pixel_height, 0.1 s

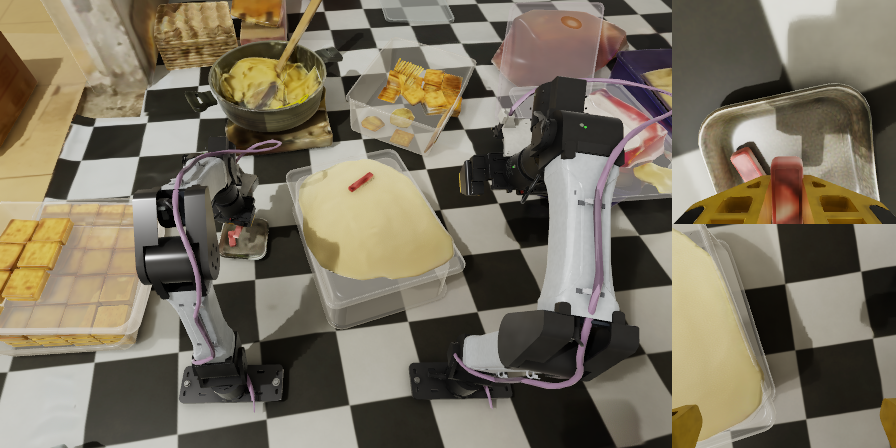R 302 535 452, -1 89 46, 100 -1 3, 94. L -217 778 530, 4 98 17, 98 -1 -20, 14. Camera 842, 1 83 56, 100 -2 0

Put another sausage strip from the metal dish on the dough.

R498184307500500500501 L241221062500500500497
